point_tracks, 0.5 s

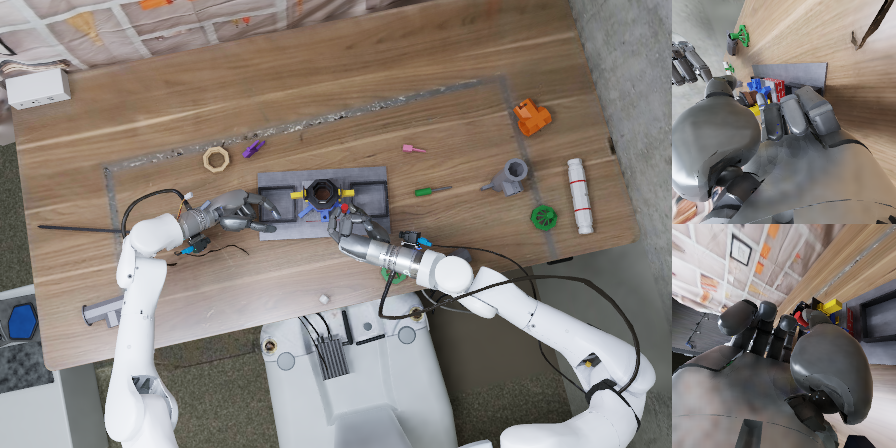R 19 -33 1243, -30 -87 39, 95 -23 20, 13, tips -43 -148 235, -43 -169 235, -11 -127 172, 11 -127 167, 23 -134 139. L -140 -1 1278, 80 53 27, 10 -58 81, 36, tips -74 142 220, -73 189 222, -32 148 127, -13 151 125, 2 166 111. Camera 1384, 0 -16 -99
0: (361.9, 258.2, 1.197)
1: (337.5, 210.5, 1.240)
2: (351.7, 207.1, 1.247)
3: (-0.043, -0.148, 0.235)
4: (-0.043, -0.169, 0.235)
5: (-0.011, -0.127, 0.172)
6: (0.011, -0.127, 0.167)
7: (0.023, -0.134, 0.139)
10: (227.4, 194.5, 1.245)
11: (275.7, 216.5, 1.301)
12: (270.9, 230.8, 1.256)
13: (-0.074, 0.142, 0.220)
14: (-0.073, 0.189, 0.222)
15: (-0.032, 0.148, 0.127)
16: (-0.013, 0.151, 0.125)
17: (0.002, 0.166, 0.111)

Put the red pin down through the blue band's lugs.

0: (354.9, 258.6, 1.229)
1: (323.9, 214.6, 1.259)
2: (331.8, 210.4, 1.261)
10: (227.4, 194.6, 1.245)
11: (275.7, 216.3, 1.301)
12: (270.8, 231.1, 1.255)
14: (-0.073, 0.188, 0.222)
